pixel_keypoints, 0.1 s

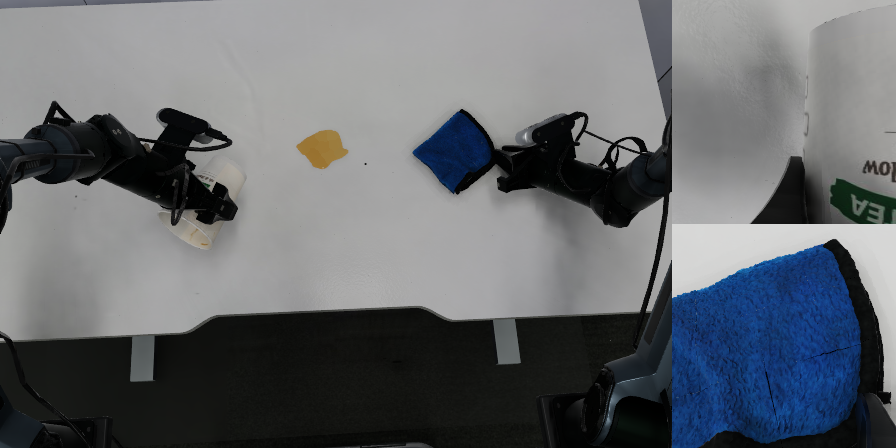R 273 -113 1007, -50 -34 80, 84 -42 35, 15. L -183 -30 879, 36 24 90, 84 33 -43, 72. Camera 942, 0 -31 -95

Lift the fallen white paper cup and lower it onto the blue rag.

R723433505659411508673400506 L320429498395482500351455496
